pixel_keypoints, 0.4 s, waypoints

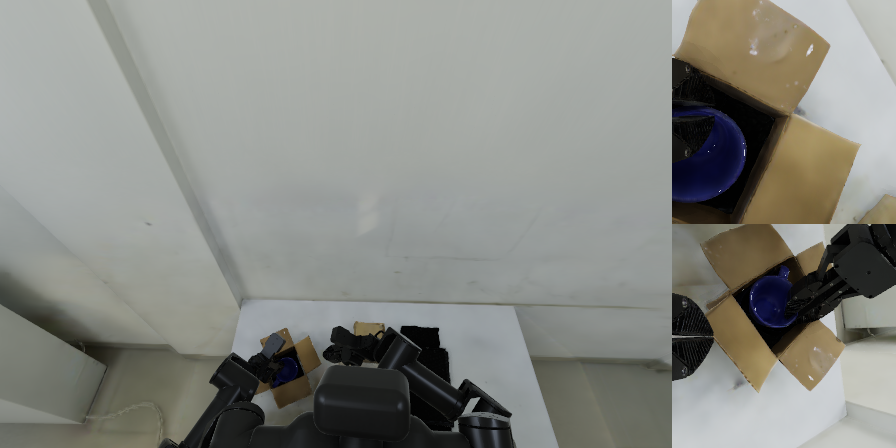R -30 457 1181, -65 36 67, 21 -76 61, 0. L -212 512 1246, 22 26 94, 80 50 -33, 8. Camera 1388, 0 -63 -78

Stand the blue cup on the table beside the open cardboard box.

R515690500491699500492691500 L421697440442697441438692440
